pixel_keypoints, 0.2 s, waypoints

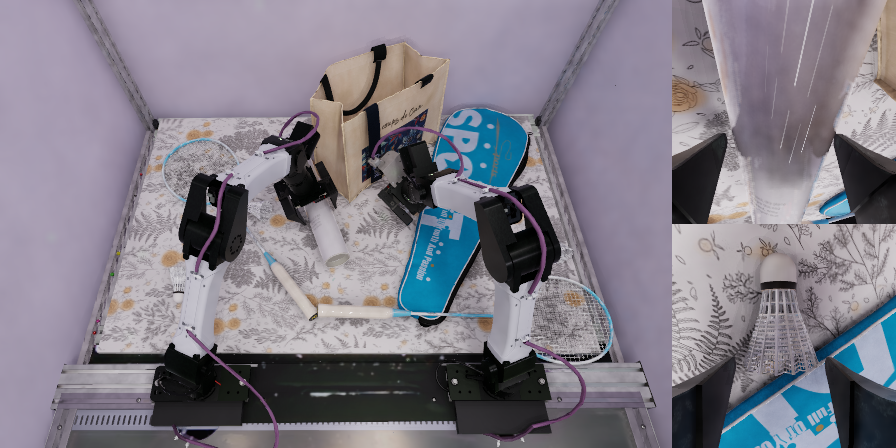R 194 -54 1108, -12 -2 99, 70 -72 7, 73. L -47 -32 1100, 23 36 90, 90 -44 -5, 83. Camera 961, -2 -51 -86

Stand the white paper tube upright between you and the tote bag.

R590468500561490499588448500 L469451501500468502464493502
